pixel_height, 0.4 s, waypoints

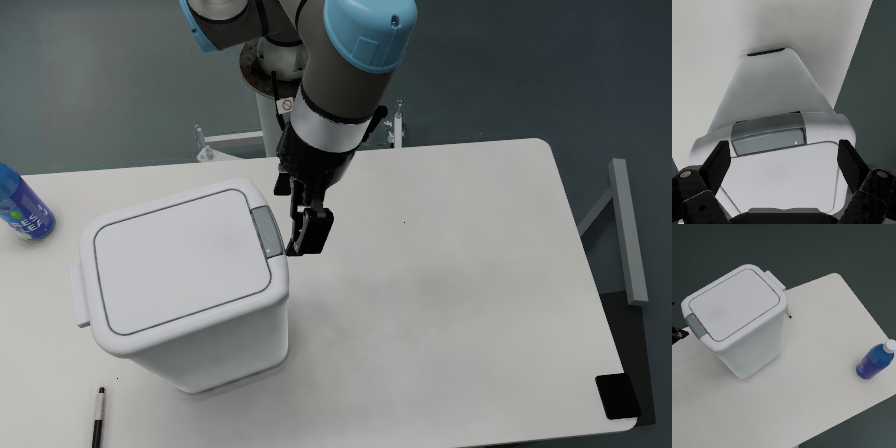R -54 617 323, -29 94 -16, 20 -10 -97, 88. Camera 979, 1 89 46, 100 -1 0

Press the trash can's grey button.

R269219363510485506500
